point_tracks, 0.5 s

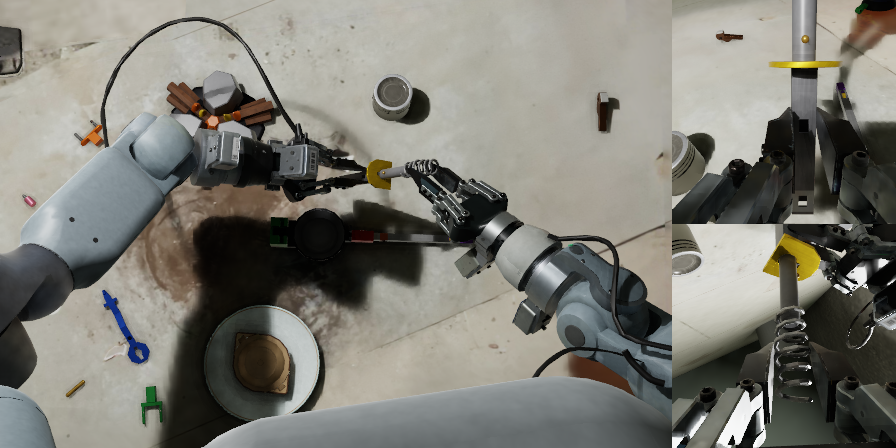R 112 -70 1014, -64 -60 48, -76 39 -52, 25. L 42 -68 1105, 92 8 38, -5 99 -9, 15. Camera 1204, 0 -20 -98
0: (489.1, 225.5, 0.956)
1: (433.5, 164.2, 1.025)
2: (409.5, 176.5, 1.002)
10: (285.7, 167.3, 1.060)
11: (364.9, 188.5, 1.104)
12: (366.0, 164.2, 1.107)

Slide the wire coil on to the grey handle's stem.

0: (477.2, 225.9, 0.973)
1: (416.9, 169.1, 1.036)
2: (406.2, 174.5, 1.026)
10: (285.6, 167.2, 1.060)
11: (365.1, 183.2, 1.104)
12: (365.7, 169.3, 1.106)
